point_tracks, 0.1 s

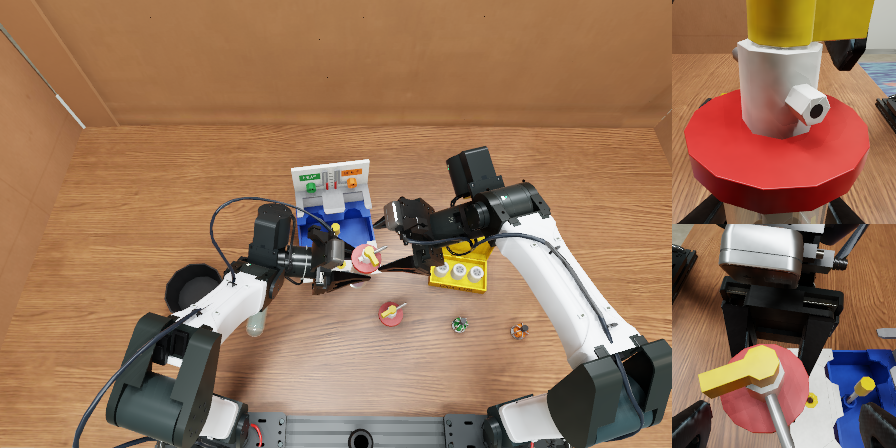R 82 37 722, -83 28 49, -9 -92 38, 75. L 49 80 779, 99 10 13, -3 90 -43, 39. Camera 923, -1 -46 -89
0: (451.9, 226.0, 0.664)
1: (387.8, 272.3, 0.705)
2: (380.6, 220.0, 0.740)
10: (297.5, 261.7, 0.764)
11: (362.8, 282.7, 0.767)
12: (362.9, 252.5, 0.792)

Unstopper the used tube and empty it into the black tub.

0: (445.6, 238.5, 0.663)
1: (379.2, 280.0, 0.706)
2: (377.3, 228.7, 0.745)
10: (297.5, 261.7, 0.764)
11: (362.8, 280.1, 0.769)
12: (362.9, 255.0, 0.790)
